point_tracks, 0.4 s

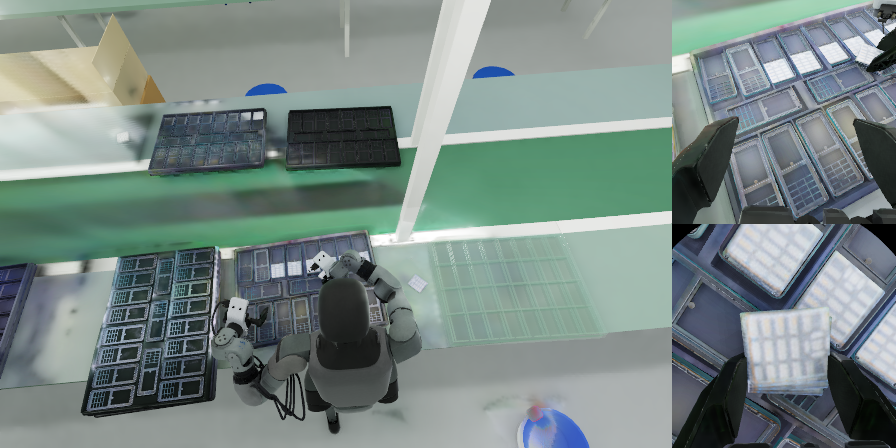R -20 194 1202, -20 27 94, 72 -60 33, 52. L -254 252 1018, 26 -40 88, 96 23 -18, 82. Camera 1161, -3 -50 -87
0: (337.3, 272.8, 1.090)
1: (323.1, 283.9, 1.190)
2: (337.6, 270.9, 1.214)
10: (232.7, 332.8, 0.913)
11: (268.8, 310.6, 1.009)
12: (238.6, 301.5, 1.028)

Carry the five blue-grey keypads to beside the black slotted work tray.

0: (337.1, 273.0, 1.090)
1: (321.5, 285.4, 1.188)
2: (338.7, 269.7, 1.217)
10: (233.3, 332.0, 0.915)
11: (267.0, 309.3, 1.012)
12: (241.7, 301.5, 1.028)
